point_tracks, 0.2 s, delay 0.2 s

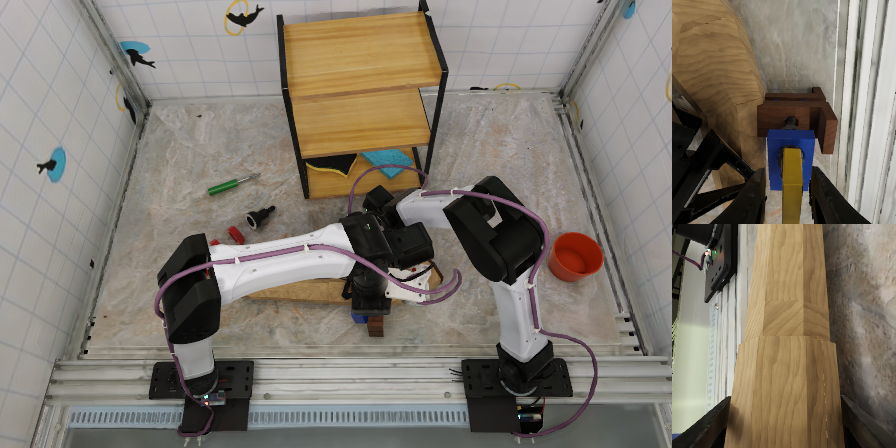R 26 136 970, -65 74 19, 10 -17 98, 56. L 70 143 865, 12 48 87, -4 88 -48, 24. Camera 951, -4 -49 -87
0: (386.8, 247.2, 0.947)
1: (347.1, 294.6, 0.933)
2: (349.7, 283.5, 1.007)
10: (370.3, 276.5, 0.760)
11: (373.7, 312.3, 0.854)
12: (373.8, 289.5, 0.875)

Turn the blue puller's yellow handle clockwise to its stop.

10: (369.1, 278.5, 0.763)
11: (371.3, 307.7, 0.863)
12: (372.7, 297.6, 0.872)
